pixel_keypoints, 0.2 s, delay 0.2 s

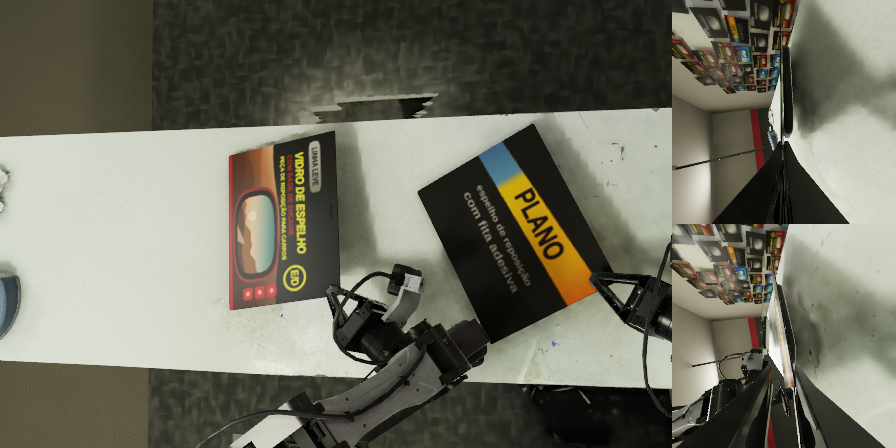R 343 74 1206, -72 -42 55, 53 18 83, 25. L -1 96 1297, -62 -59 52, 51 20 83, 2. Camera 1321, -31 -3 -95

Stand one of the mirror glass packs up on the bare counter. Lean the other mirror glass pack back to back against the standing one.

R852649475763578485768581469 L550690481497606481489603484
